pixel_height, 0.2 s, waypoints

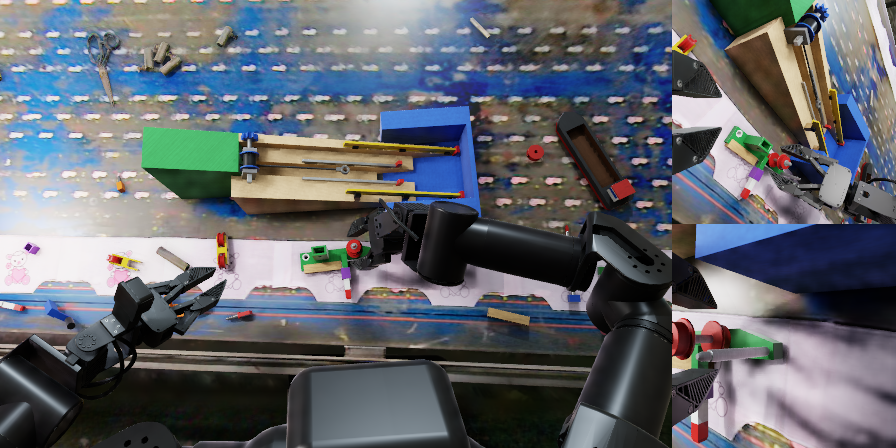R -32 1062 209, -49 87 -5, 10 0 -99, 56. L -286 900 121, 55 64 53, 69 0 -72, 27. Camera 1102, -7 97 24, 100 7 0

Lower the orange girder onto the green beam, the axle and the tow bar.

R361246062499500500502 L210284187497506513501
